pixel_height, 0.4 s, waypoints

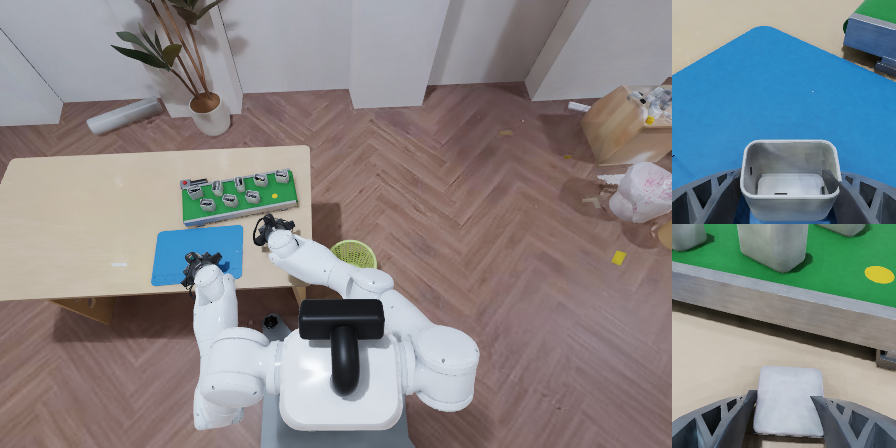R -245 1206 614, -37 64 68, 87 -1 48, 37. L -487 1197 469, -54 64 55, 71 0 70, 46. Camera 1227, -1 89 46, 100 1 0

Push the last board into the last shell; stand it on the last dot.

R271220076509471481493 L201255081505500505494
